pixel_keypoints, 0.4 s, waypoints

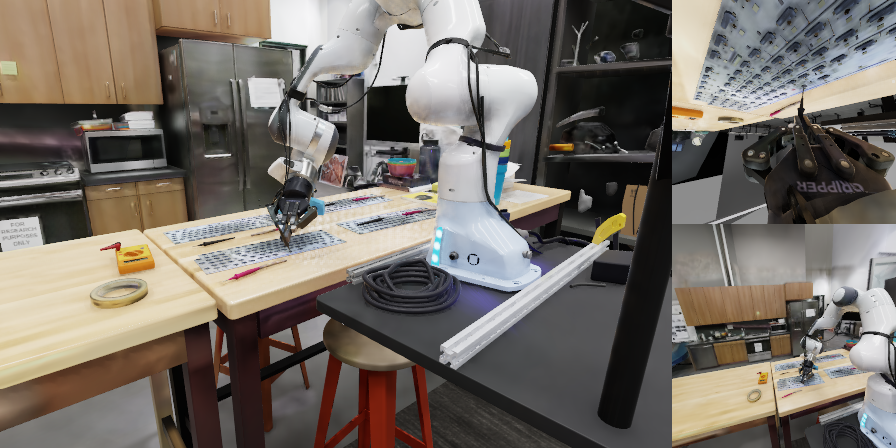R -121 29 961, -15 80 -59, 98 5 -19, 10. Camera 358, -1 -96 -29

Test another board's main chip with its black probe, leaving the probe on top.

R458438482442496491450497491
